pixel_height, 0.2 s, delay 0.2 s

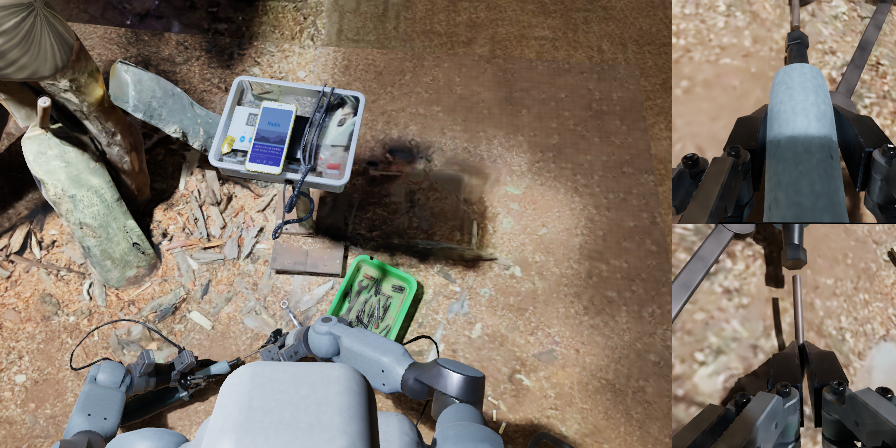R -226 1524 330, -65 76 8, -40 -42 82, 5. L -338 1525 277, 76 62 20, 44 -26 -86, 38. Camera 1545, -1 91 42, 100 1 0

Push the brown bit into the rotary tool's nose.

R259351019500501500495 L219370020500500500481
